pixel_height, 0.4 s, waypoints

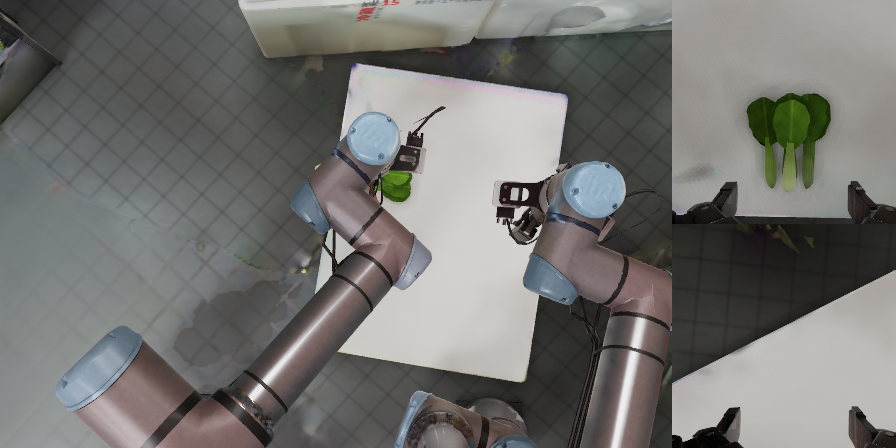R 315 1144 80, 0 100 0, -60 0 -80, 87. L 21 1197 159, -1 100 -1, -15 -1 -99, 88. Camera 1340, -4 100 4, 100 4 0

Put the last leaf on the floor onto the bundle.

R532206196500500500501 L356175183500499500499
